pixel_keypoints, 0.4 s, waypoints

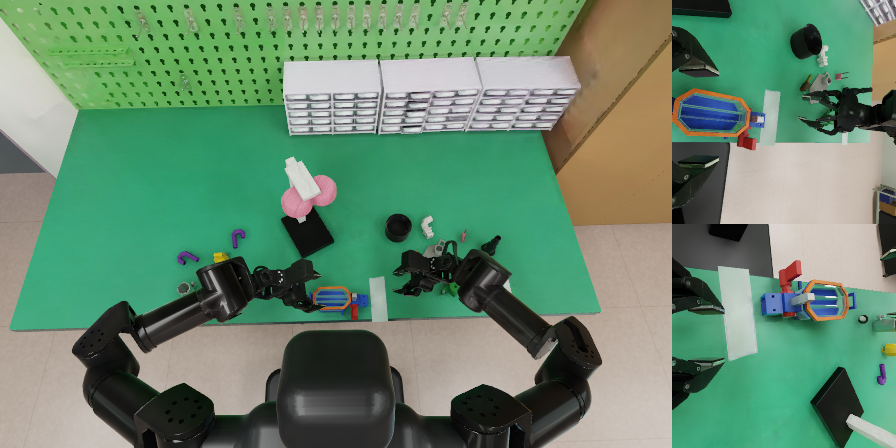R 185 176 1235, -62 30 73, 9 -89 44, 46. L -45 189 1143, 71 22 67, 16 88 -45, 80. Camera 1248, 0 -45 -89

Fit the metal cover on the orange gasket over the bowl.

R614554505582580511586546513 L464603424504620437494578429
